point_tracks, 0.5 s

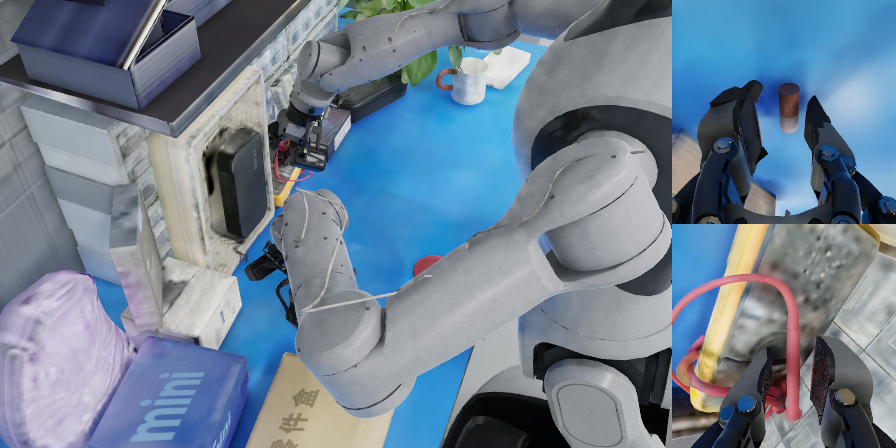R -126 -140 1415, -44 67 60, -88 -17 -45, 27. L -39 177 1164, 0 71 70, 69 -50 52, 27. Camera 955, 0 -71 -70
0: (299.7, 114.6, 1.343)
1: (286.8, 160.3, 1.426)
2: (266.4, 155.5, 1.405)
10: (312.1, 280.3, 1.081)
11: (323.1, 317.6, 1.177)
12: (303.7, 333.3, 1.152)

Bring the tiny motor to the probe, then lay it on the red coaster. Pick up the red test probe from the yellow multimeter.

0: (299.5, 114.5, 1.342)
1: (286.4, 160.2, 1.425)
2: (266.5, 155.5, 1.404)
10: (312.6, 280.6, 1.084)
11: (323.7, 317.6, 1.180)
12: (304.4, 333.3, 1.156)
